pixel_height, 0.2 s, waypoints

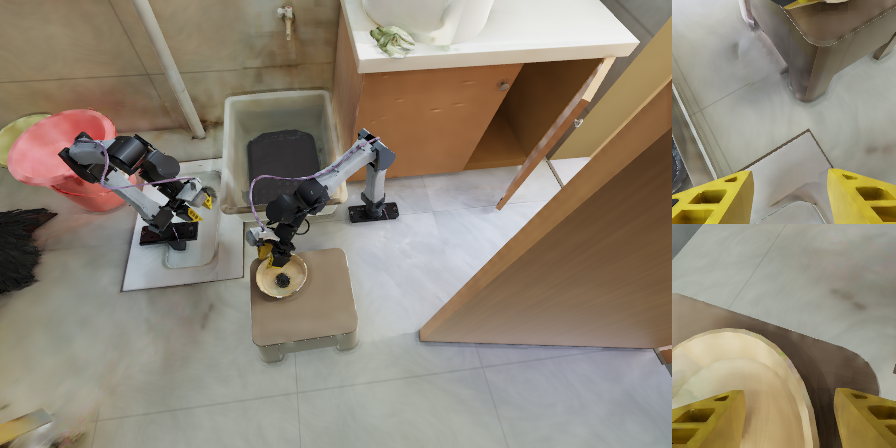R -188 912 402, -53 59 -60, -57 27 77, 46. L -374 840 524, 59 77 -24, -38 0 -93, 39. Camera 1164, 2 86 50, 100 -2 0

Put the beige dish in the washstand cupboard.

R268262239501501497499 L203212324500500500501
